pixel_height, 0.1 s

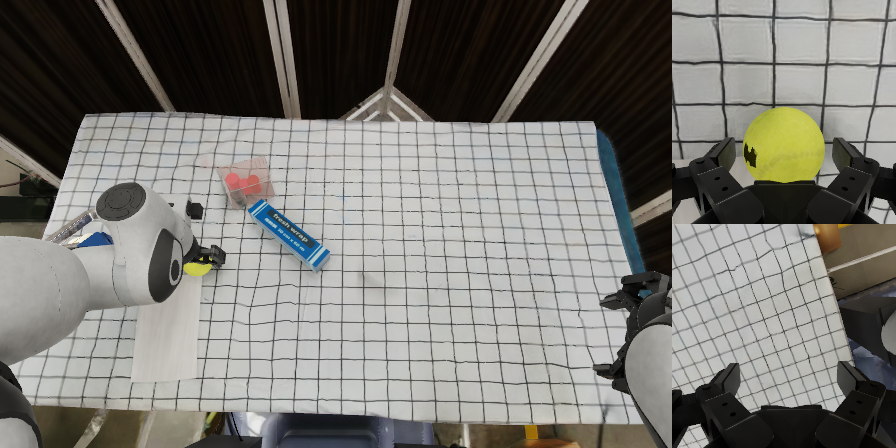R 373 542 49, 0 100 0, -34 0 -94, 85. L -305 819 229, 0 100 0, 100 0 0, 85. Camera 849, 0 93 37, 100 0 0

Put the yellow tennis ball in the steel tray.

R606337307 L198263031500500500501
